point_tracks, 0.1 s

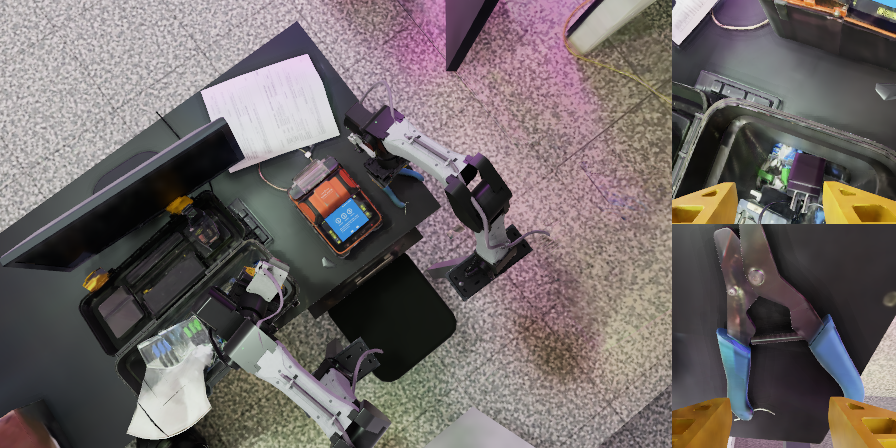R 132 -123 1396, 16 30 94, 70 -70 11, 42. L -152 112 1212, 10 -49 87, 88 45 15, 38. Camera 1429, 0 -11 -99
0: (387.9, 151.2, 1.283)
1: (382.5, 181.4, 1.392)
2: (400.6, 163.4, 1.399)
10: (249.2, 314.6, 1.108)
11: (275.0, 284.4, 1.217)
12: (249.8, 272.3, 1.208)

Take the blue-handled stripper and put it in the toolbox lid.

0: (383.8, 154.7, 1.278)
1: (376.4, 186.8, 1.384)
2: (395.3, 170.3, 1.394)
10: (249.2, 314.6, 1.108)
11: (274.8, 284.3, 1.217)
12: (250.0, 272.4, 1.208)
